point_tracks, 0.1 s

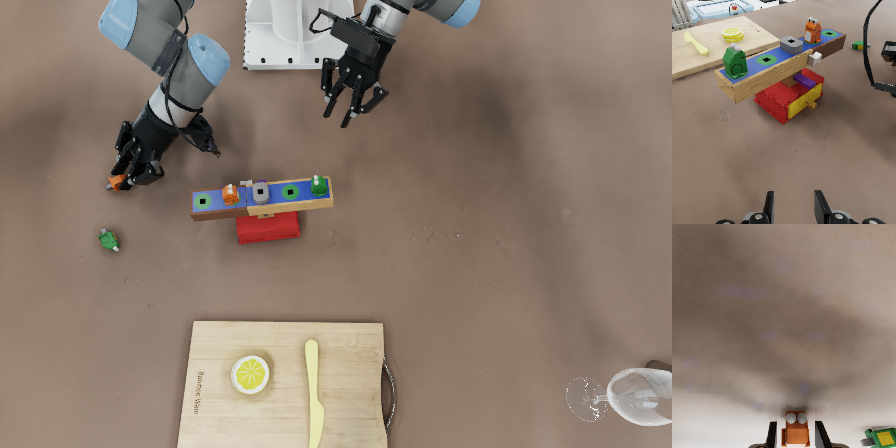R -416 -89 873, -67 62 40, 53 78 -33, 36. L 2 -207 869, -42 80 44, -82 -54 20, 38. Camera 803, 4 -39 -92
0: (153.2, 134.6, 0.824)
1: (116.8, 167.5, 0.882)
2: (127.6, 188.8, 0.864)
10: (364.5, 57.7, 0.816)
11: (324.7, 109.7, 0.874)
12: (349.1, 124.4, 0.863)

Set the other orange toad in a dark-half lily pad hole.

0: (153.1, 134.6, 0.824)
1: (117.1, 168.3, 0.881)
2: (127.1, 188.0, 0.864)
10: (364.6, 57.8, 0.816)
11: (324.8, 109.8, 0.874)
12: (349.0, 124.4, 0.863)
